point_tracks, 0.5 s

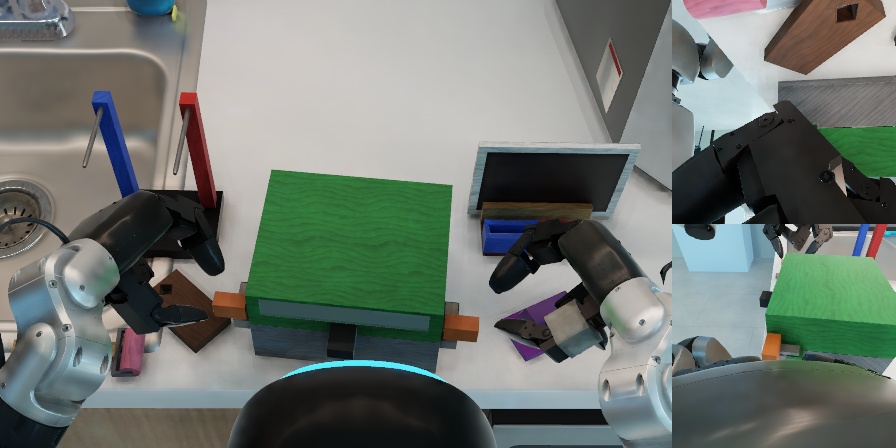R 137 65 778, -90 26 36, 0 -81 59, 30, tips -43 64 121, -38 101 116, -61 44 48. L -110 54 792, 78 49 38, 22 -79 57, 38, tips 40 64 123, 42 109 118, 60 45 48. Camera 757, -2 -59 -81
0: (651.5, 267.7, 0.734)
1: (506.1, 330.6, 0.763)
2: (499.7, 278.0, 0.792)
3: (-0.043, 0.064, 0.121)
4: (-0.038, 0.101, 0.116)
5: (-0.061, 0.044, 0.048)
10: (77.1, 218.0, 0.747)
11: (214.9, 261.1, 0.809)
12: (194.0, 318.6, 0.775)
13: (0.040, 0.064, 0.123)
14: (0.042, 0.109, 0.118)
15: (0.060, 0.045, 0.048)

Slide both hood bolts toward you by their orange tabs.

0: (642.7, 290.4, 0.735)
1: (496.4, 352.4, 0.760)
2: (491.2, 293.8, 0.794)
3: (-0.043, 0.065, 0.121)
4: (-0.038, 0.100, 0.116)
10: (76.9, 218.1, 0.747)
11: (214.2, 262.6, 0.808)
12: (194.5, 317.0, 0.776)
14: (0.043, 0.110, 0.118)
